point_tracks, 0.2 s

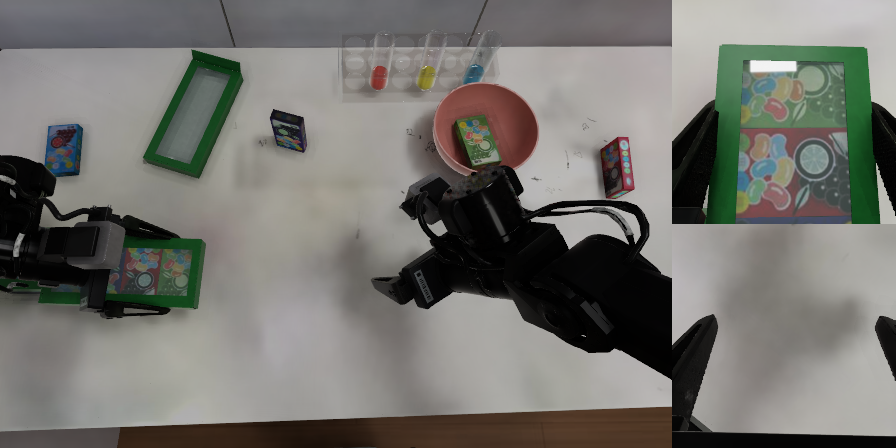R 94 48 557, -45 3 89, 79 -45 41, 98. L -215 60 546, 78 21 59, -3 95 -31, 86. Camera 622, 0 -31 -95
0: (480.1, 267.6, 0.450)
1: (375.2, 285.7, 0.533)
2: (442.2, 240.2, 0.581)
10: (51.6, 255.8, 0.476)
11: (157.0, 315.7, 0.530)
12: (169.7, 231.4, 0.563)

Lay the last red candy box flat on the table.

0: (503.8, 248.5, 0.434)
1: (400.7, 246.9, 0.535)
2: (485.5, 235.5, 0.565)
10: (2.4, 239.8, 0.477)
11: (115.2, 295.9, 0.532)
12: (127.2, 217.2, 0.562)
